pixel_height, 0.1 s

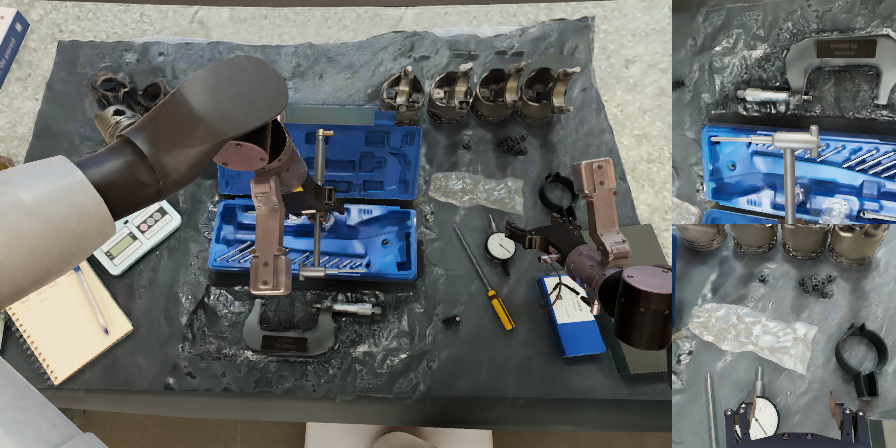R 328 688 268, -9 72 69, 99 -1 14, 70. L -31 631 261, 24 97 -1, -97 25 1, 10. Camera 767, 0 93 36, 100 0 0

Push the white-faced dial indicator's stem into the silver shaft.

R525231079499499500501 L317215136500500500490
